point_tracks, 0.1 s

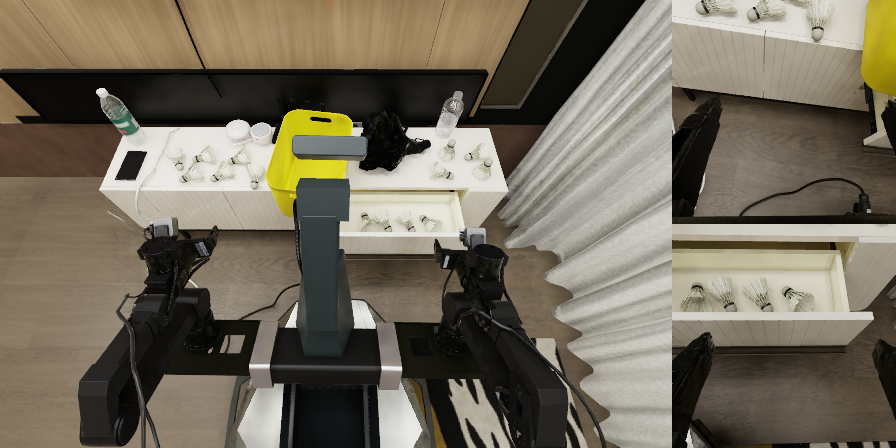R 315 51 838, 5 -53 85, 100 4 -3, 101. L -358 18 819, -3 -60 80, 99 -13 -6, 101. Camera 950, 0 -48 -88
0: (470.3, 273.7, 0.737)
1: (432.9, 242.4, 0.840)
2: (479.4, 244.4, 0.836)
10: (179.3, 263.8, 0.723)
11: (219.2, 228.1, 0.815)
12: (173.9, 234.3, 0.823)

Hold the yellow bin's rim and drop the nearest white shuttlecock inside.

0: (471.7, 253.2, 0.727)
1: (433.8, 224.2, 0.830)
2: (480.9, 226.3, 0.827)
10: (179.1, 240.8, 0.719)
11: (219.5, 208.5, 0.814)
12: (173.8, 214.6, 0.820)
